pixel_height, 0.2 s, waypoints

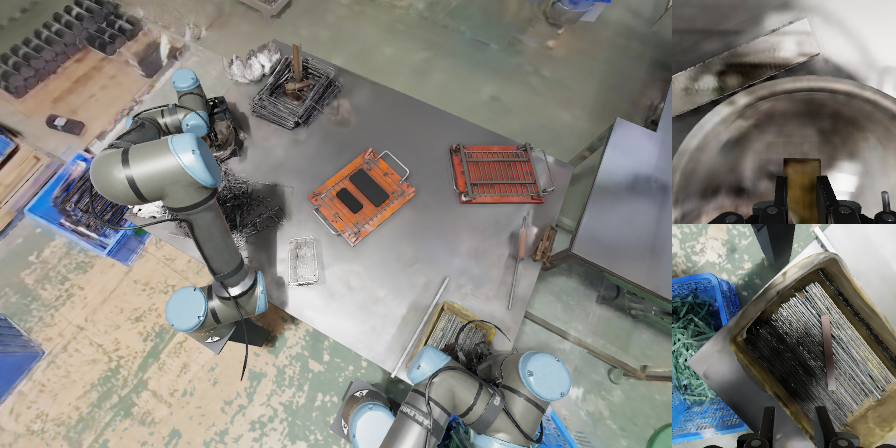R 358 940 -23, 1 100 0, -32 0 95, 28. L -450 1105 768, 0 100 0, 43 0 -90, 22. Camera 1150, 0 93 37, 100 0 0

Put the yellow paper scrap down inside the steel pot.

R480371210500500500499 L217143037500500500478
